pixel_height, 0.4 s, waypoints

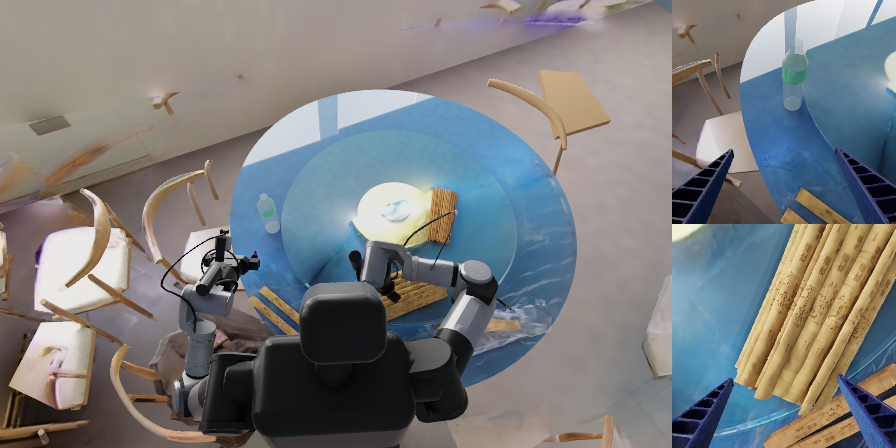R 131 1258 477, 17 97 17, 73 -1 -68, 103. L -325 1118 553, 7 56 83, 100 0 -8, 103. Camera 1348, -1 86 50, 100 1 0

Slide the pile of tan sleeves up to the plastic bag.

R374292089499512501501 L239251231
